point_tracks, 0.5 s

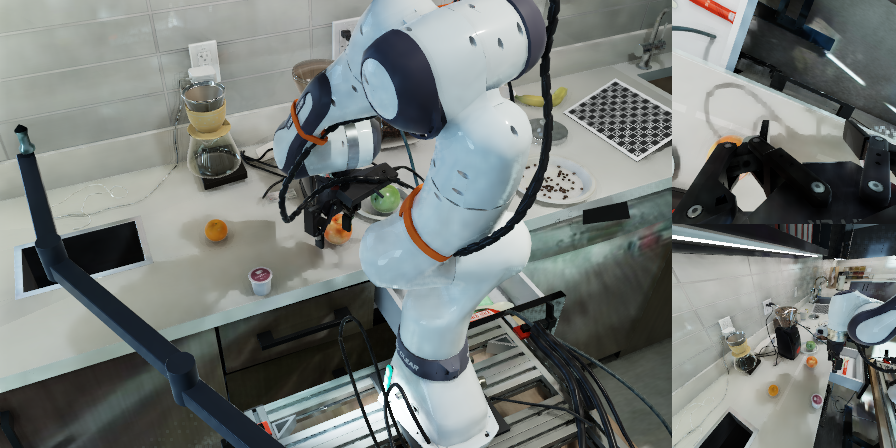R -6 28 1305, -1 81 59, -69 42 -59, 77. Camera 966, 0 -77 -64
0: (333.6, 188.6, 1.234)
1: (349.1, 227.4, 1.333)
2: (316.8, 247.6, 1.276)

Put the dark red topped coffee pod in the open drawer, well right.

0: (262.6, 199.8, 1.219)
1: (285.2, 245.9, 1.301)
2: (239.8, 255.4, 1.264)
